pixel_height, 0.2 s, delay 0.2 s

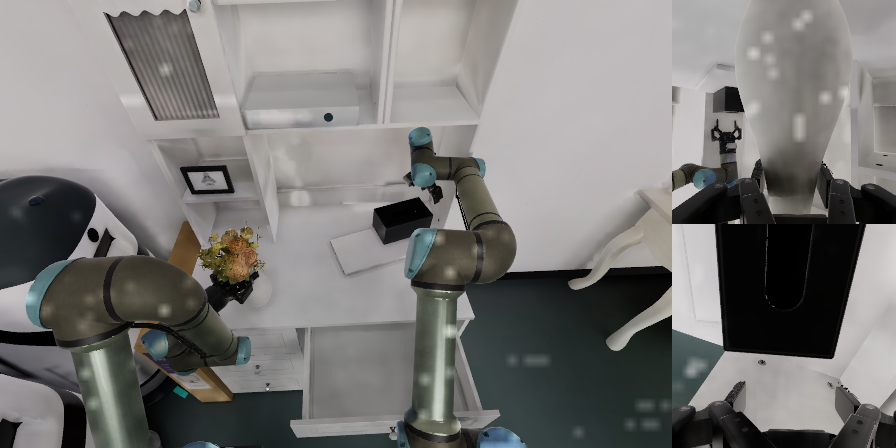R 360 837 952, 31 94 13, -38 0 92, 84. L -289 792 563, 58 12 80, -81 0 59, 50. Camera 988, -2 72 69, 100 2 0

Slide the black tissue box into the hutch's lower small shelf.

R432196149500503500500 L249271196500500500460
